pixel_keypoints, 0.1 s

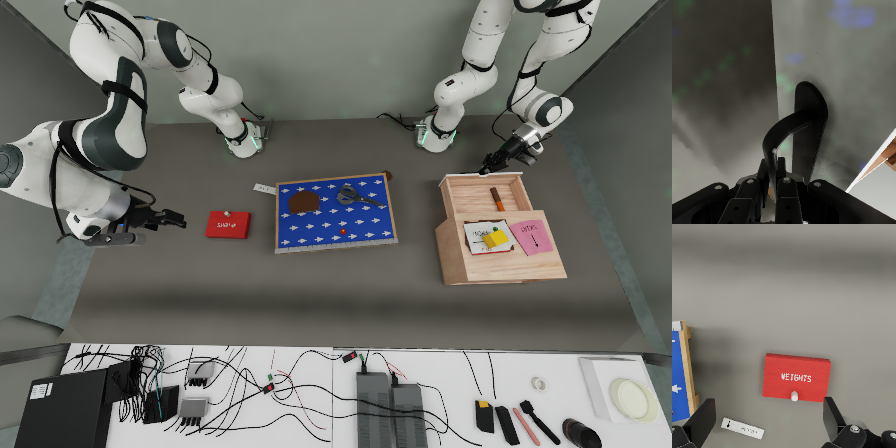R -507 8 695, 7 30 95, -100 8 5, 89. L 659 -233 1021, -63 64 45, 0 57 -82, 11. Camera 1054, -4 -33 -94

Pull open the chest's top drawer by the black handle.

L670394497645424502644423491
